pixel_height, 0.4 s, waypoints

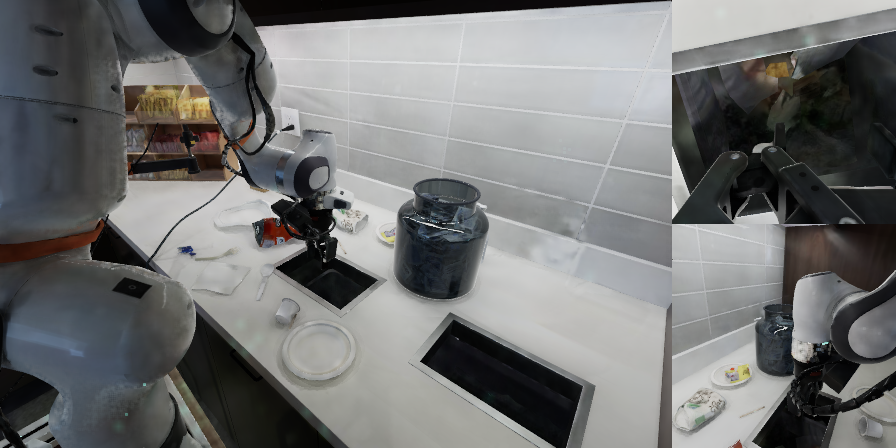R -57 519 732, -4 100 -3, -58 0 81, 63. Camera 570, -1 49 87, 100 1 0

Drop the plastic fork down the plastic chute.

R264245079483525549469
